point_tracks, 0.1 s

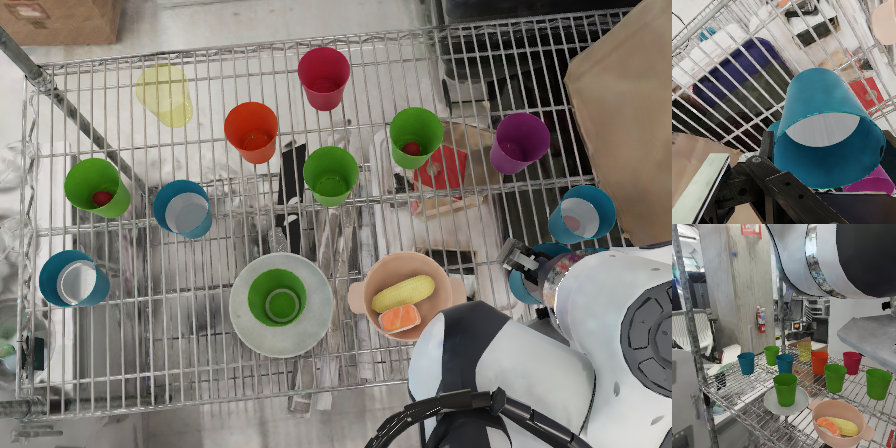R 248 59 707, 12 -3 99, -86 -49 9, 75. Camera 855, 0 -26 -97
0: (577.9, 289.1, 0.588)
1: (586.6, 295.5, 0.703)
2: (513.2, 254.4, 0.711)

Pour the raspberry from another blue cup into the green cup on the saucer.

0: (536.6, 294.1, 0.558)
1: (535.9, 299.8, 0.674)
2: (496.3, 268.7, 0.680)
